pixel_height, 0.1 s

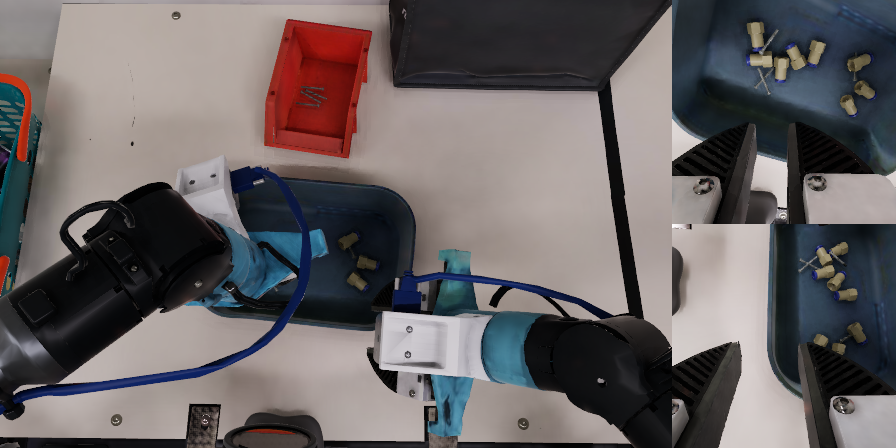R 48 585 54, -58 80 16, 8 -14 99, 37. L -78 579 105, 13 99 10, 95 -16 26, 20. Camera 691, 0 96 28, 100 0 0

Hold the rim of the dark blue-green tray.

R382333105500500501501 L267275108495482502499
